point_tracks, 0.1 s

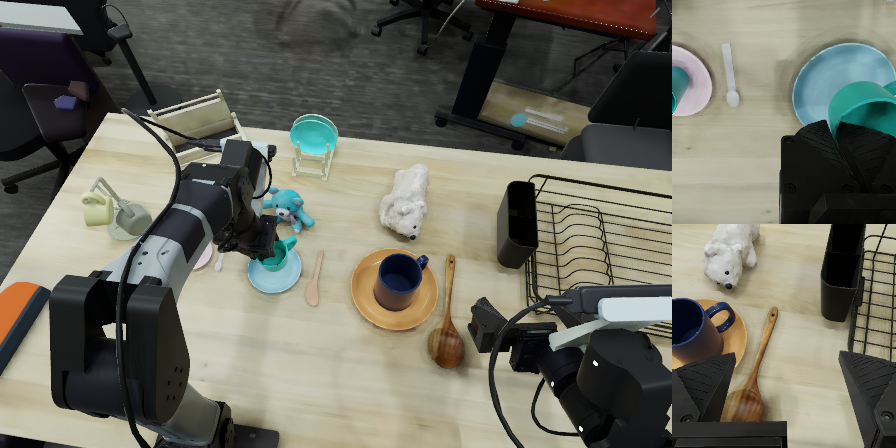R 275 114 583, -3 -48 88, 100 -4 2, 92. L -152 52 758, 2 39 92, 99 13 -8, 5. Camera 758, 0 -51 -86
0: (563.5, 363.8, 0.477)
1: (482.4, 301.5, 0.581)
2: (556.8, 298.6, 0.584)
10: (242.5, 227.1, 0.647)
11: (264.0, 251.6, 0.757)
12: (251.4, 249.9, 0.759)

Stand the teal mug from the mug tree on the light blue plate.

0: (563.5, 363.7, 0.477)
1: (482.2, 301.5, 0.581)
2: (557.1, 298.5, 0.584)
10: (243.0, 230.4, 0.656)
11: (260.7, 255.9, 0.764)
12: (250.8, 254.4, 0.766)
